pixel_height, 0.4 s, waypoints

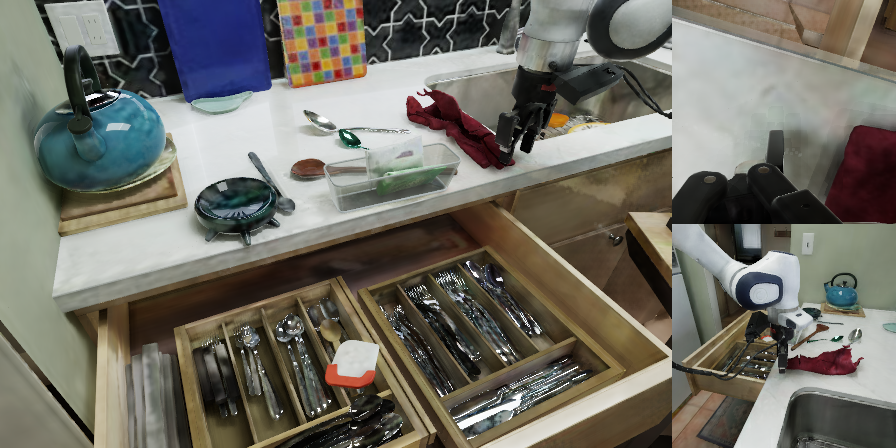R 338 421 724, -1 100 0, -79 -1 -61, 61. Camera 442, -1 63 78, 100 1 0

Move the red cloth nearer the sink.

R518136059500500499499
